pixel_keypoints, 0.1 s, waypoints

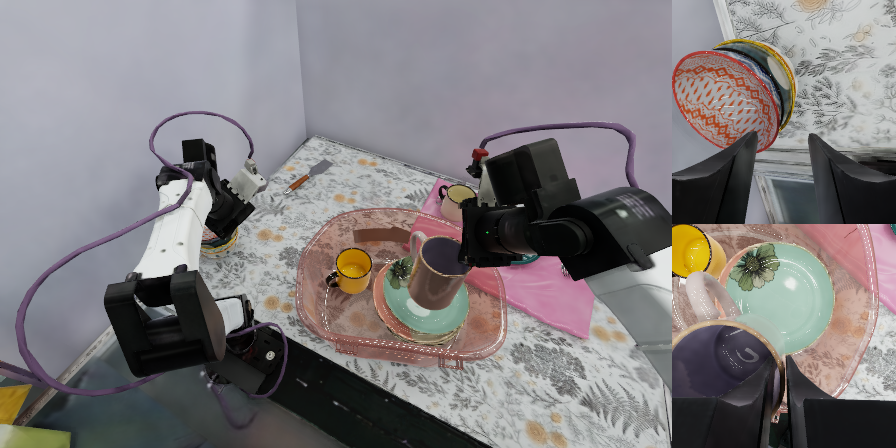R 219 49 527, -6 4 100, 100 -4 6, 7. L -267 6 739, 1 20 98, 75 65 -14, 41. Camera 726, 1 -64 -77

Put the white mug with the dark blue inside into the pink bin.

R652536493602524491612523494 L367488518400519513382489518
